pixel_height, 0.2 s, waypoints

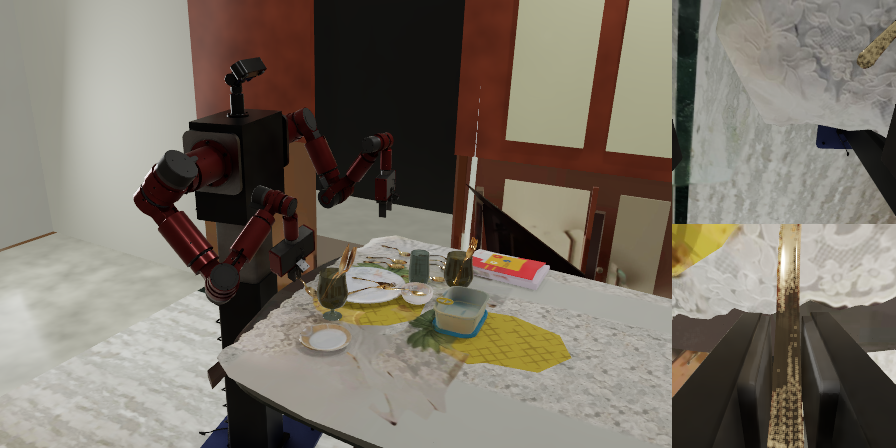R -128 768 1652, 0 92 38, -65 29 -71, 10. L 192 739 2178, 2 100 -1, -31 -1 -95, 78. Camera 859, 0 34 94, 100 0 0

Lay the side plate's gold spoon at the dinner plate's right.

R301277074481496494494
